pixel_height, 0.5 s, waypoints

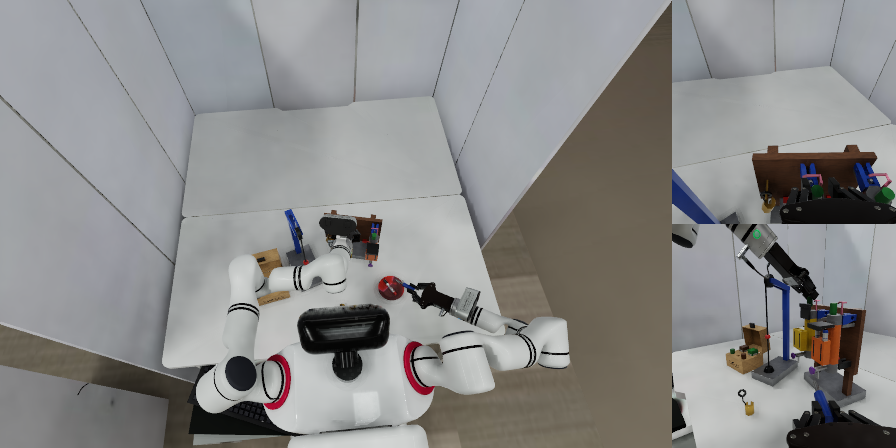R 224 1159 415, -83 26 50, 52 0 85, 12. L 16 1035 569, 11 66 74, 99 0 -15, 25. Camera 1326, -2 87 50, 100 2 0

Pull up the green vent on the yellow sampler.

R412289167500500500488 L347234304510519497501
